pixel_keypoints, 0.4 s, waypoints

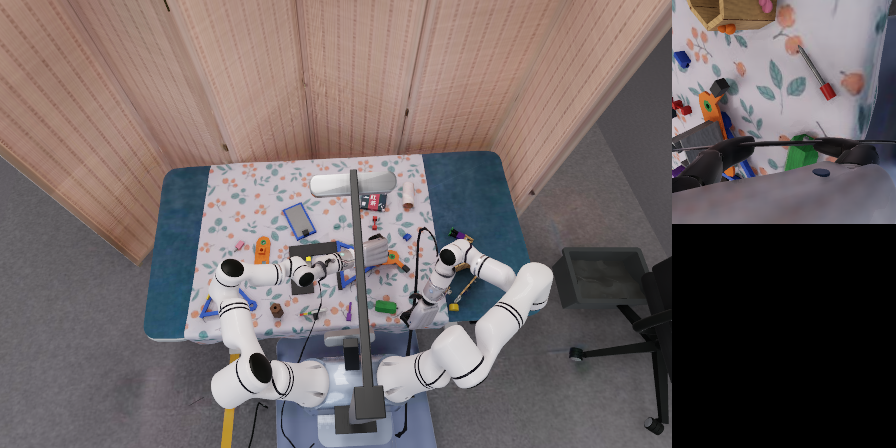R 249 270 1294, -12 -12 99, 3 99 12, 49, tips -10 91 129, -21 130 150, -26 82 95, -39 82 75, -56 86 66. L 119 91 1315, 1 21 98, 100 -9 0, 22, tips 15 95 113, 38 122 139, 39 81 90, 54 82 79, 65 87 60. Camera 1359, -2 -46 -89

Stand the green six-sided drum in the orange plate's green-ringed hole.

R577644512565613512564640510t500500500i500500500 L538532500544540500528541500t500500500i500500500
